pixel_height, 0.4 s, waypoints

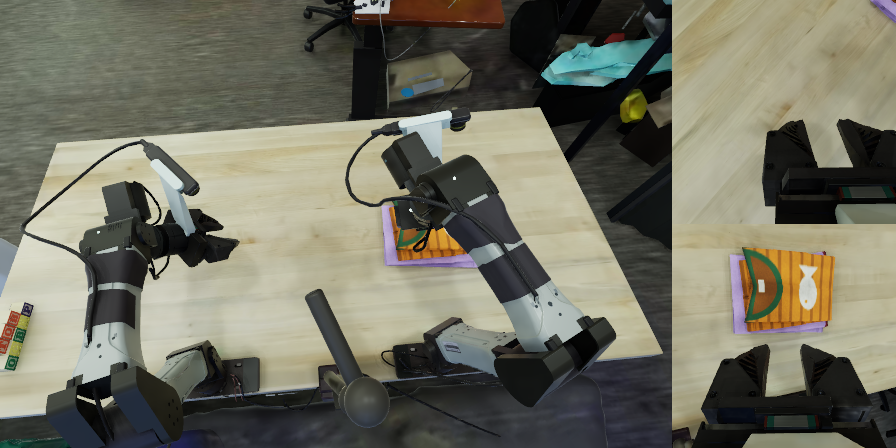R 179 636 362, 23 89 40, 97 -26 2, 38. L -243 681 361, 49 72 50, 72 -1 -69, 39. Camera 851, -1 87 48, 100 1 0

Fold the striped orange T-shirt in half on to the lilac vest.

done
